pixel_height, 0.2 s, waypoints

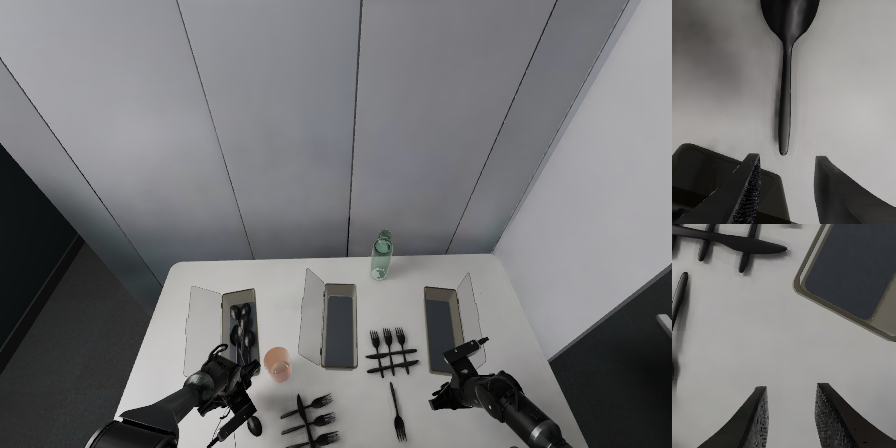R 286 851 245, -6 95 30, 94 -5 34, 26. L -258 919 259, -11 99 12, -70 1 -71, 28. Camera 976, 0 73 68, 100 -1 0

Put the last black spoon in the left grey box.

R451390125500500500501 L235395046499504501501
